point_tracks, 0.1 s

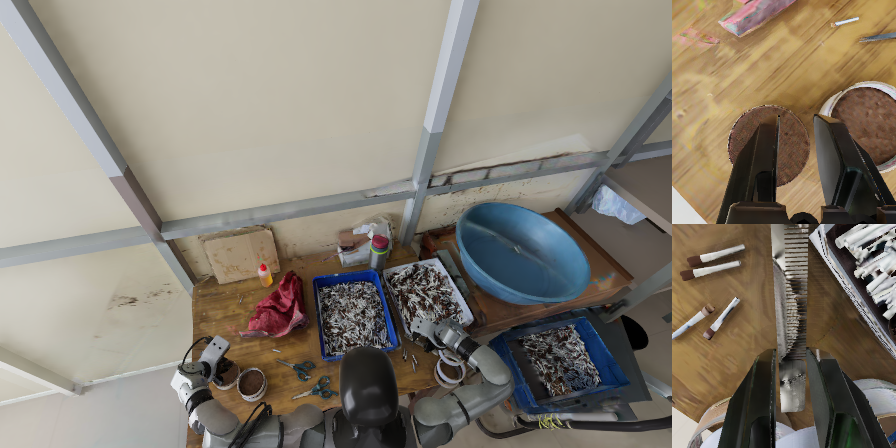R 304 405 1030, -17 58 80, 54 -63 56, 15. L -323 415 929, 30 20 93, 85 39 -36, 19. Camera 1079, 0 -68 -74
0: (443.5, 335.3, 0.934)
1: (425.4, 350.3, 1.021)
2: (429.3, 341.4, 1.040)
10: (199.6, 372.4, 0.817)
11: (232.8, 366.1, 0.922)
12: (223.3, 359.0, 0.936)

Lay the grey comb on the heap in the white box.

0: (449.1, 326.5, 0.912)
1: (426.0, 334.8, 1.010)
2: (428.3, 329.6, 1.020)
10: (199.6, 372.3, 0.817)
11: (232.9, 366.1, 0.922)
12: (223.3, 358.9, 0.936)
